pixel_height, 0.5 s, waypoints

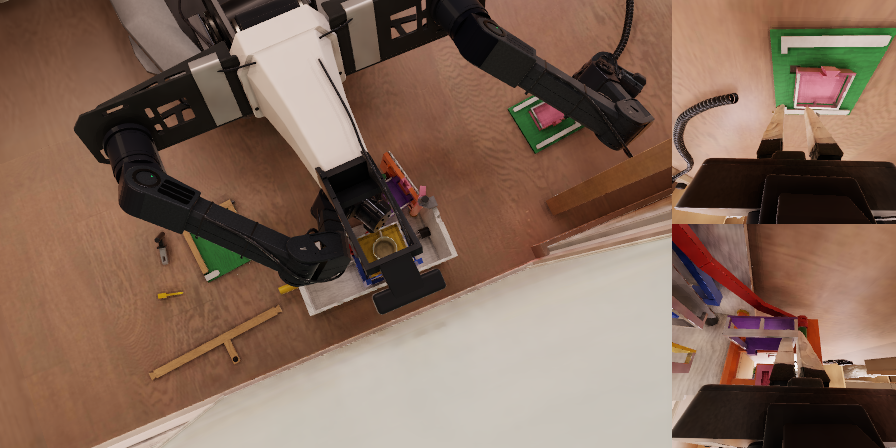R 105 1401 296, 44 86 26, -55 2 84, 4. L 587 1420 532, 0 100 0, -89 -1 -45, 23. Camera 1494, 0 99 15, 100 0 0

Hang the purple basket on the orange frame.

R378187088500501499496 L569096074500500500499
